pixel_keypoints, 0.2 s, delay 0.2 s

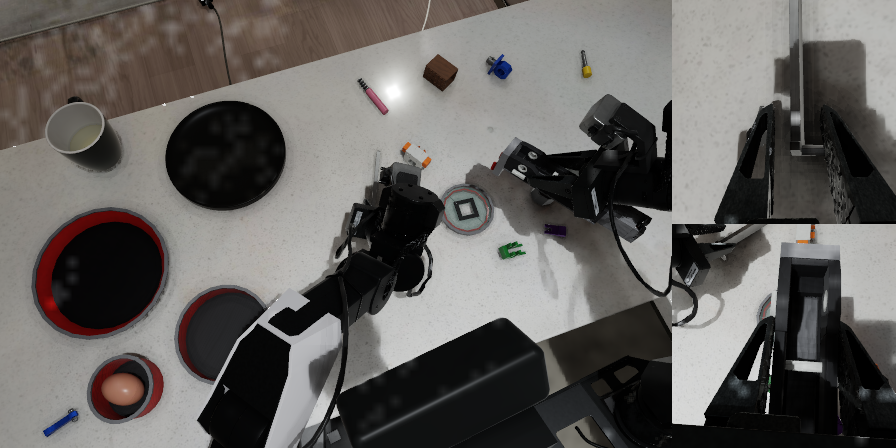R 273 -68 601, -62 -18 76, 65 -67 37, 34. L 62 -28 740, -9 -44 89, 96 20 20, 26. Camera 718, 0 -32 -95

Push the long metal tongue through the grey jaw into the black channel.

R811438500703431510711416489 L552522515550474512526467514
